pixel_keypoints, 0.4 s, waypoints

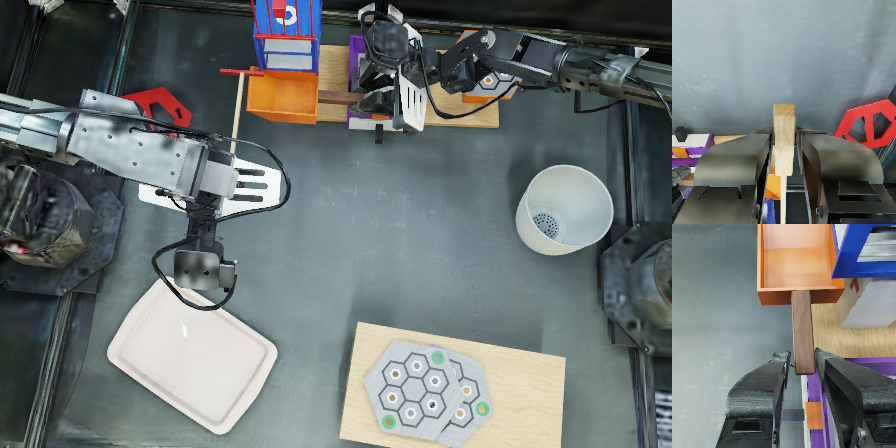R 30 -182 895, -78 16 60, 3 -95 30, 15. L -135 -46 753, -3 4 100, -100 -6 -2, 13. Camera 916, 1 -30 -96

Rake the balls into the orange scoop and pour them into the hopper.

R590279500520325503520308498 L374399491386420493402422492
